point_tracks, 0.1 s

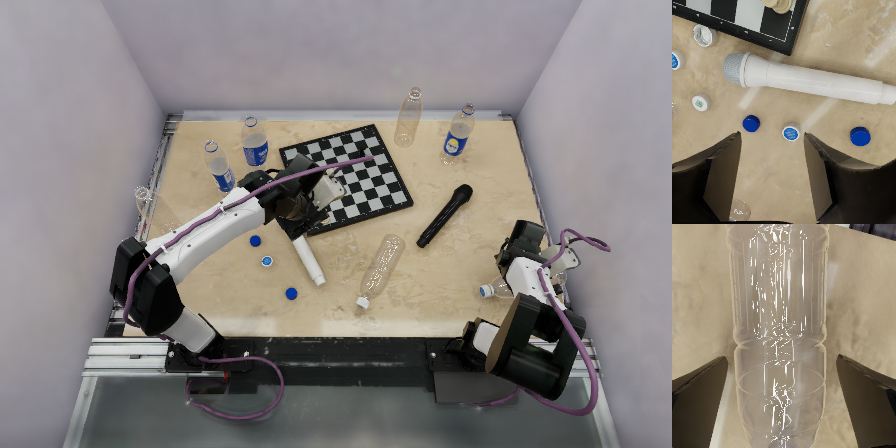R 461 147 977, 62 25 74, 24 84 -49, 88. L -102 -9 919, 15 7 99, 55 82 -15, 53. Camera 968, -1 -47 -88
0: (505.6, 275.2, 0.889)
1: (510.1, 263.5, 1.004)
2: (530.7, 302.8, 0.951)
10: (277.6, 215.5, 0.800)
11: (301.2, 232.9, 0.913)
12: (284.6, 207.7, 0.924)

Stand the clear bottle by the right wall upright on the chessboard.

0: (503.2, 277.6, 0.900)
1: (513.0, 271.8, 1.004)
2: (525.2, 296.3, 0.971)
10: (300.6, 219.4, 0.788)
11: (325.9, 232.2, 0.903)
12: (316.4, 194.1, 0.898)
